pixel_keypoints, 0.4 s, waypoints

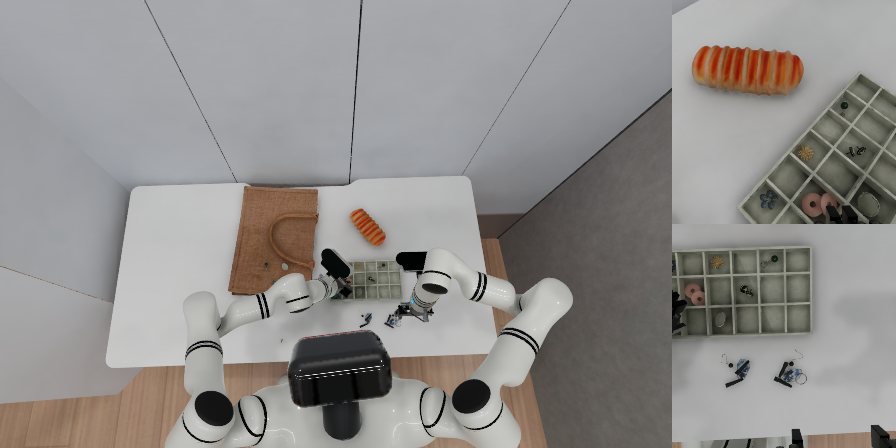R 207 246 1106, 0 45 90, 100 -3 1, 59. L 29 178 1254, 38 3 93, 69 66 -30, 6. Camera 1303, 0 -35 -94

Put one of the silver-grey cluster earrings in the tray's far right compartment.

R584617500561636500590634500 L523582516542573510539567508
